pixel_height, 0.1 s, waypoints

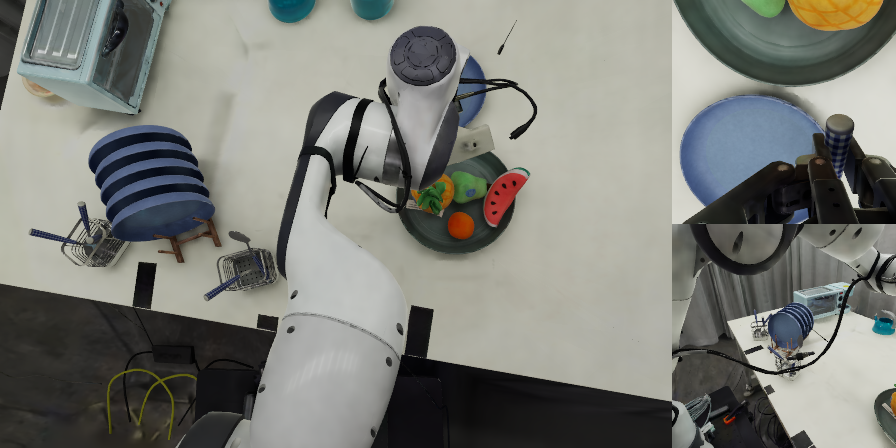R 50 748 273, 6 99 13, -95 10 -28, 15. Camera 926, -15 98 12, 99 15 0

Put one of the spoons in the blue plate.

R435114138505519508486
